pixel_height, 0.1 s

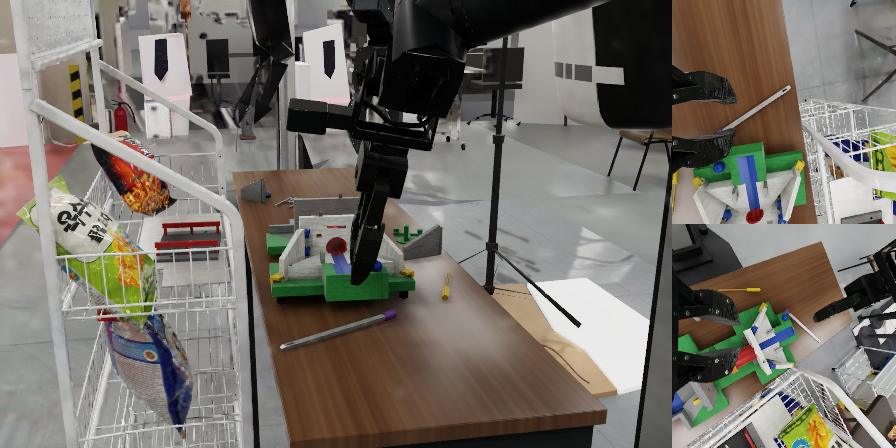R 53 214 1134, -16 87 -47, -94 0 33, 31. L 27 326 888, -20 97 14, 0 -14 99, 33. Camera 438, 0 29 96, 100 0 0

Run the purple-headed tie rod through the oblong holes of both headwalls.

R370147227499499500499 L349281095499483493501
